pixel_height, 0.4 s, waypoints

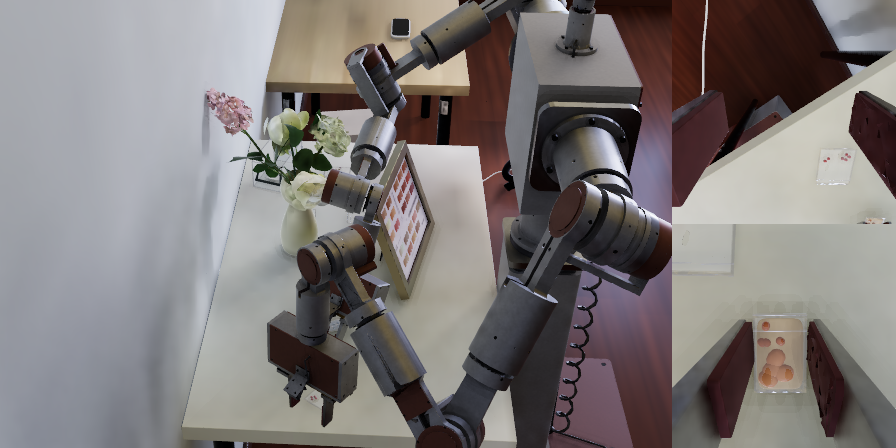R -15 1251 1308, -29 88 -37, -79 0 62, 26. L -42 1168 1070, -3 100 -4, -79 0 61, 61. Camera 1289, 0 59 81, 100 0 0

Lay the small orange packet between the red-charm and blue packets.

R328350025500500500495 L311408121500500500499
